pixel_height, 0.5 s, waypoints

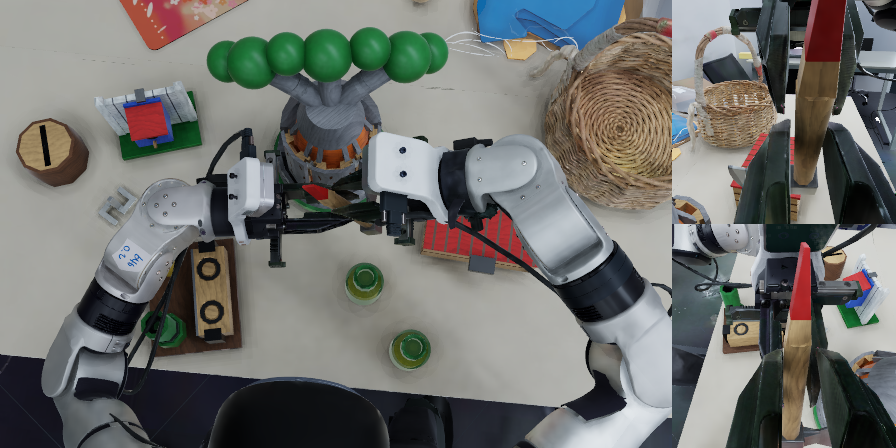R 6 666 187, -86 50 2, 3 1 100, 17. L 12 689 188, 100 -5 3, 3 -1 -100, 14. Camera 917, 0 97 24, 100 0 0

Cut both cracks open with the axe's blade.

R341202250500499500516 L348206228500500499486
